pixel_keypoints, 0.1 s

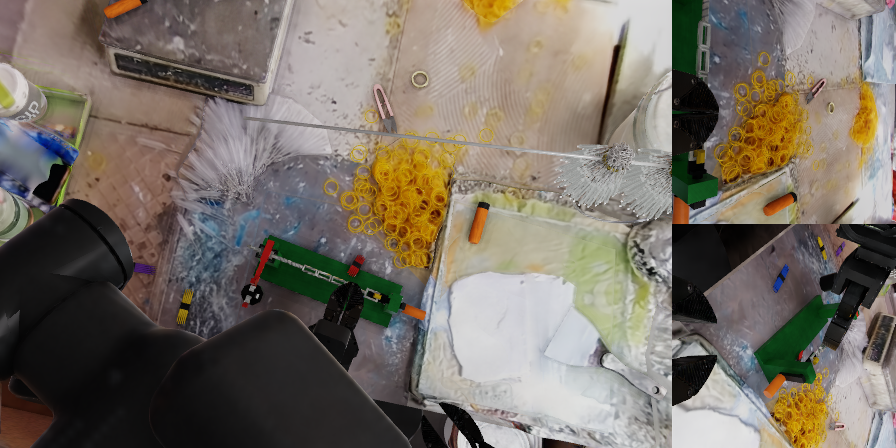R 163 312 1082, -48 -56 67, 81 -58 9, 29. L 24 113 1110, 30 -65 70, 94 34 -8, 0. Camera 1229, 0 -16 -99

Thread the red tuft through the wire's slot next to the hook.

R647869500587802500613773500 L493685499520603499509597499
